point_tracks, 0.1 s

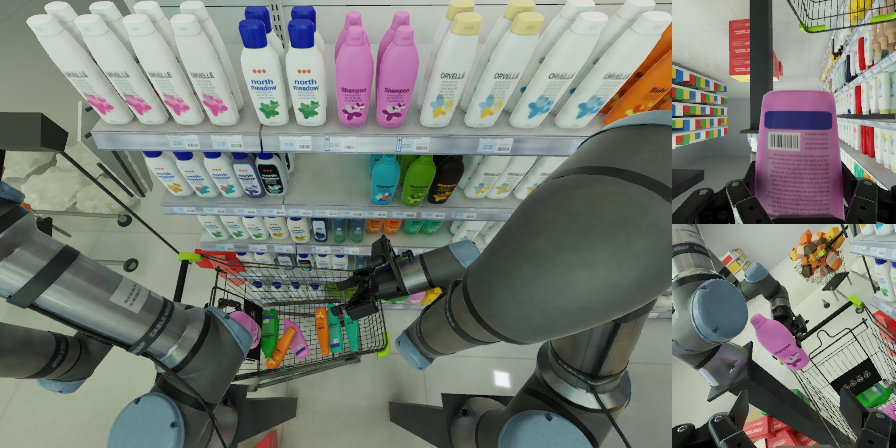R -4 174 654, -89 35 30, 15 -40 91, 88. L -232 287 739, 98 21 3, 17 -84 51, 76. Camera 755, -2 -52 -85
0: (382.8, 284.1, 0.618)
1: (330.7, 314.8, 0.605)
2: (337.7, 285.2, 0.702)
10: (202.9, 323.6, 0.736)
11: (253.8, 314.6, 0.763)
12: (241.8, 352.4, 0.715)

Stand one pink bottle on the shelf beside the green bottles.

0: (352.0, 289.5, 0.651)
1: (302.5, 317.5, 0.650)
2: (311.4, 281.9, 0.735)
10: (202.8, 323.6, 0.736)
11: (251.4, 322.1, 0.753)
12: (244.3, 344.2, 0.725)
